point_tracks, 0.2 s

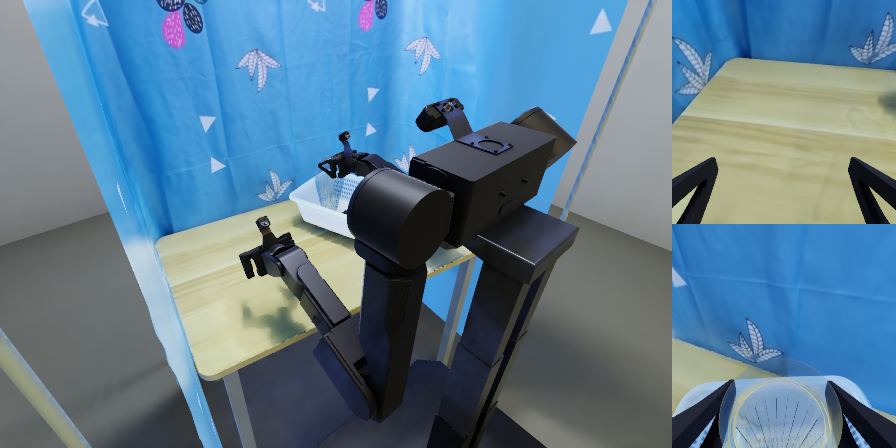R -28 -210 1261, -79 -16 59, 59 -45 67, 69. L -203 73 989, -58 -9 81, 78 -37 51, 99. Camera 739, 0 -83 -56
0: (356.8, 164.3, 1.190)
1: (319.5, 166.8, 1.231)
2: (335.5, 157.9, 1.291)
10: (280.4, 258.9, 0.891)
11: (278.9, 242.4, 1.019)
12: (239.4, 260.8, 0.958)

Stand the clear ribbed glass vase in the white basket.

0: (357.3, 164.8, 1.192)
1: (323.9, 165.3, 1.248)
2: (332.6, 160.4, 1.280)
